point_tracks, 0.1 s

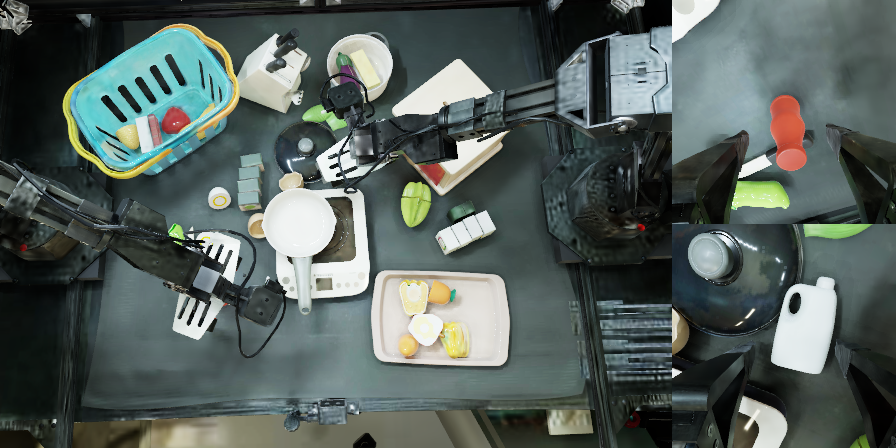R 26 -102 973, -20 5 98, 90 -38 21, 61. L -191 110 883, 0 27 96, -34 91 -25, 61. Camera 935, 0 -26 -97
0: (368.7, 154.4, 0.856)
1: (329.9, 174.6, 0.965)
2: (371.2, 157.8, 0.982)
10: (198.7, 280.6, 0.768)
11: (206.1, 317.4, 0.873)
12: (226.3, 269.6, 0.894)

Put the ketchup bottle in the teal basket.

0: (369.5, 154.9, 0.858)
1: (331.1, 175.0, 0.967)
2: (372.5, 158.3, 0.983)
10: (198.5, 280.6, 0.769)
11: (205.6, 317.1, 0.875)
12: (225.8, 269.4, 0.895)
